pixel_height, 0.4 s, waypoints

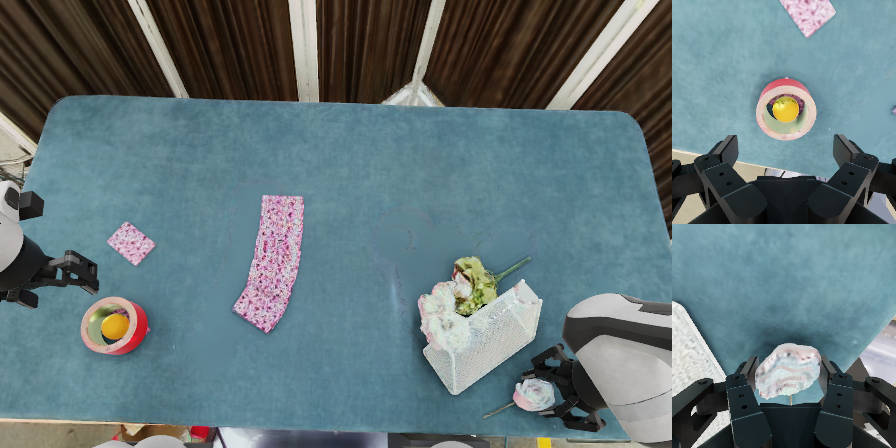R 369 817 -9, -34 93 -14, 36 0 -93, 51. L -410 665 134, 7 99 -16, 97 -3 23, 85. Camera 846, 1 94 35, 100 -1 0

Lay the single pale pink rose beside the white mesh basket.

R547392047500500500521 L064294181500500500500
